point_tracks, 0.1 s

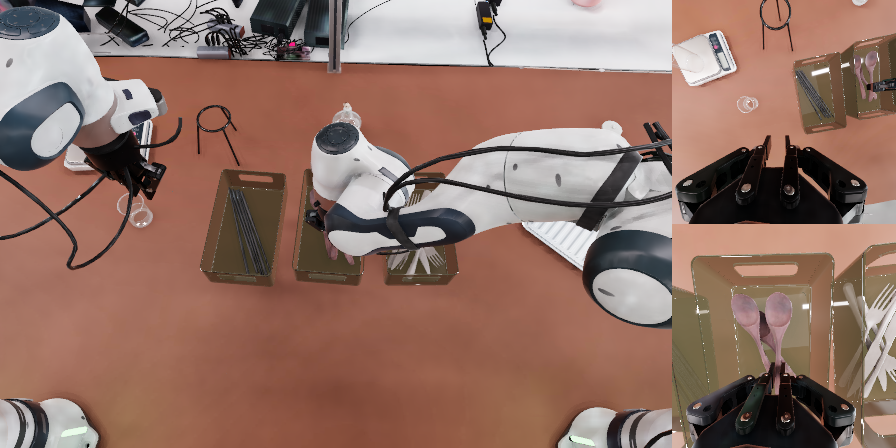R 0 23 1015, -1 45 89, 100 9 -4, 12. L -348 -61 802, -2 45 89, 97 24 -9, 27. Camera 961, 2 -45 -89
0: (336.2, 208.9, 0.908)
1: (329.0, 233.5, 1.016)
2: (342.9, 234.8, 1.015)
10: (114.1, 150.1, 0.695)
11: (154.3, 192.8, 0.800)
12: (130.2, 186.9, 0.804)

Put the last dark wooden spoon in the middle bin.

0: (331.4, 211.3, 0.916)
1: (326.3, 235.6, 1.023)
2: (335.0, 236.3, 1.023)
10: (114.2, 150.0, 0.695)
11: (154.4, 192.7, 0.800)
12: (130.2, 186.8, 0.804)
